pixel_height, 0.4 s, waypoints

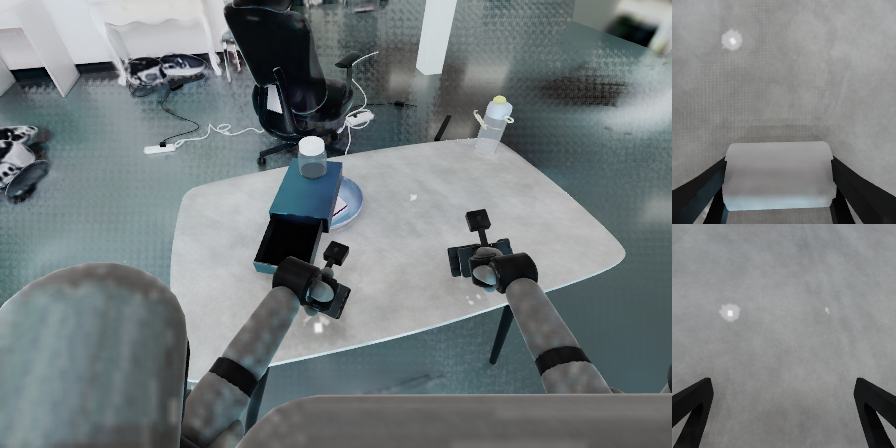R 333 628 522, 10 68 73, 98 -20 5, 89. L -17 647 412, 21 88 42, 89 1 -45, 56. Base. Camera 678, 0 71 71, 100 0 0

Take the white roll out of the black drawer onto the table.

R472254050500500500499 L329299027500500500481 B500500500
